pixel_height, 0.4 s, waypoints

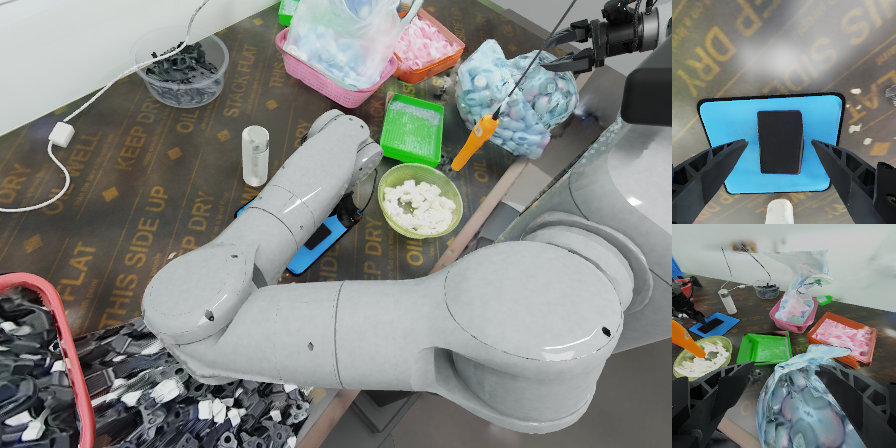R 546 464 749, -78 59 23, 29 2 96, 79. L 68 693 416, -6 100 7, -70 0 -71, 78. Camera 747, 14 85 51, 99 -16 0

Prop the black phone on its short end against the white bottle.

L316224052500500500501
